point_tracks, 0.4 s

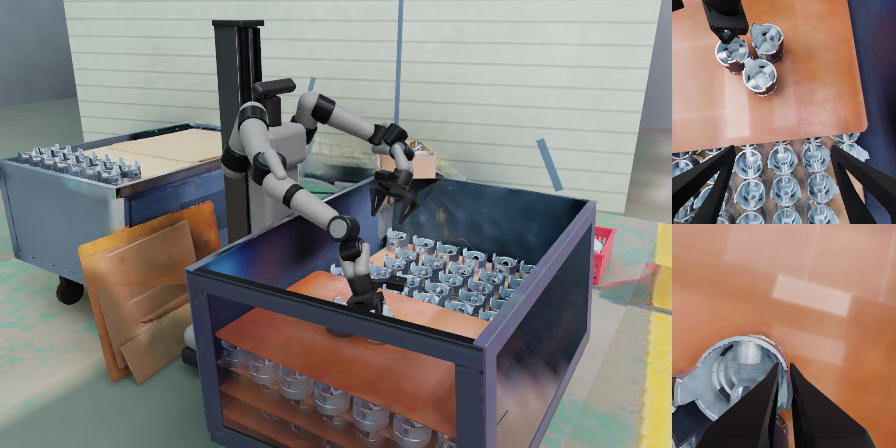R 101 246 1447, 36 92 16, -34 29 -89, 10. L 143 -22 1648, -36 93 -10, -78 -24 57, 89. Camera 866, 0 -94 -34
0: (359.7, 280.1, 1.427)
1: (378.8, 321.7, 1.460)
2: (375.4, 327.1, 1.433)
10: (402.3, 176.6, 1.660)
11: (371.5, 211.8, 1.679)
12: (404.0, 220.9, 1.617)

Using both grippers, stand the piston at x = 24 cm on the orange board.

0: (358.2, 280.7, 1.428)
1: (377.3, 320.8, 1.471)
2: (371.4, 330.0, 1.425)
10: (403.5, 175.8, 1.661)
11: (372.3, 210.9, 1.680)
12: (405.4, 220.1, 1.618)
